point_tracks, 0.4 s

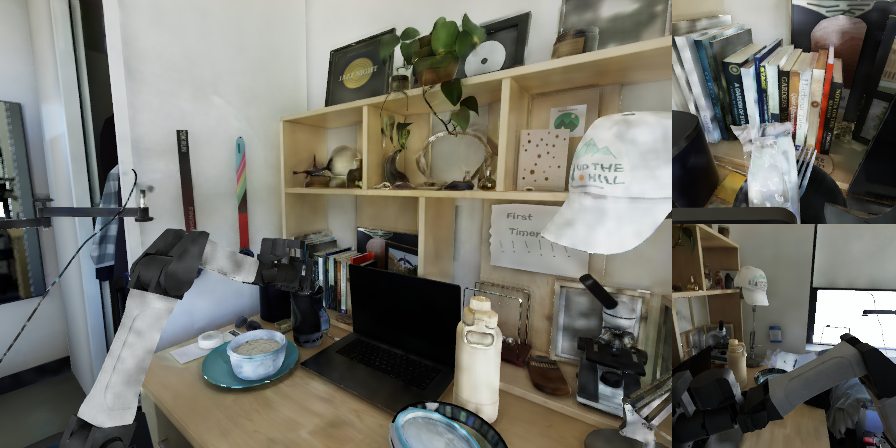R -103 200 1013, 42 14 89, 90 5 -44, 68. Camera 517, -1 -99 -13
0: (281.1, 289.3, 0.906)
1: (291.4, 285.8, 1.032)
2: (315.4, 289.7, 0.994)

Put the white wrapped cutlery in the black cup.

0: (266.1, 267.8, 0.838)
1: (276.6, 277.9, 0.957)
2: (301.9, 281.6, 0.920)
